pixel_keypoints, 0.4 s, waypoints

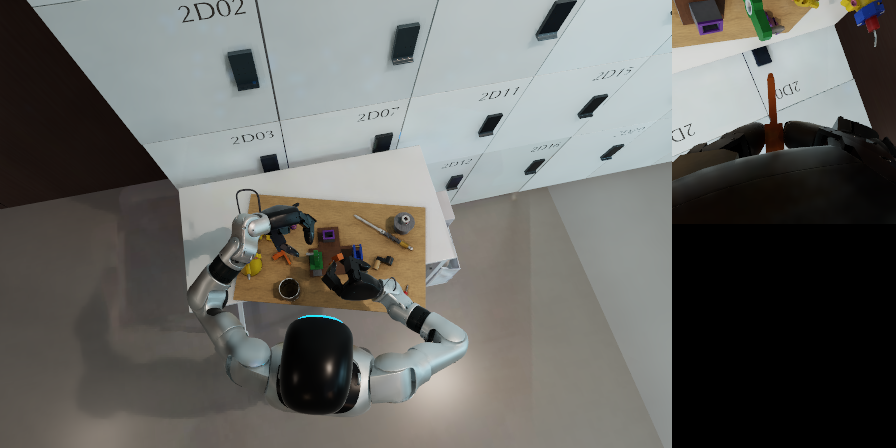R -4 89 1009, -56 -64 52, -81 28 -52, 16, tips -27 68 135, -23 88 123, -55 42 57. L -78 55 967, 53 79 30, 68 -61 40, 32, tips 27 61 129, 32 103 127, 56 43 50. Camera 1181, 1 -36 -93

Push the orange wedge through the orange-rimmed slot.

R523614512494562503488568512t500499500i500501500 L462474495489531504475546505t500501500i500499500
